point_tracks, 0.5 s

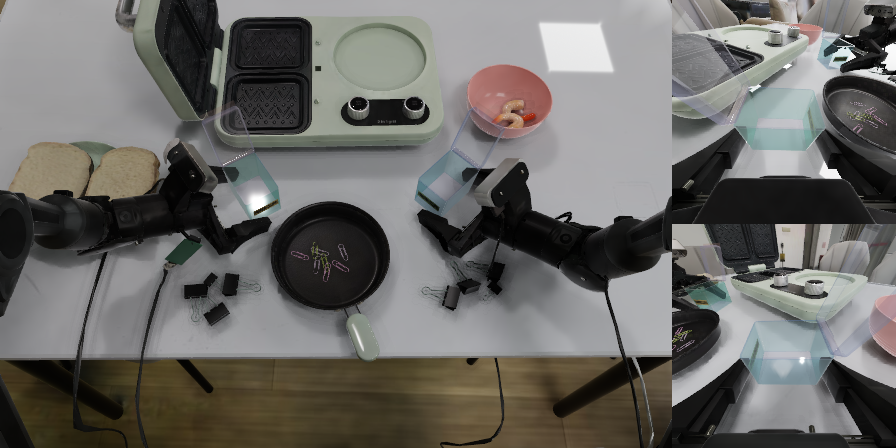R 168 -40 773, -67 -38 64, 70 -62 36, 84. L -135 -36 769, 73 -17 66, 54 74 -40, 83. Camera 680, 0 -47 -88
0: (522.3, 228.4, 0.696)
1: (427.4, 218.8, 0.754)
2: (470.8, 176.7, 0.791)
10: (167.8, 212.7, 0.690)
11: (261.5, 225.6, 0.749)
12: (228.6, 175.0, 0.790)

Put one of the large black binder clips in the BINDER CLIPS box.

0: (540.1, 232.5, 0.675)
1: (441.1, 220.9, 0.733)
2: (485.8, 177.1, 0.769)
10: (150.3, 213.6, 0.671)
11: (248.3, 225.8, 0.729)
12: (214.6, 173.4, 0.770)
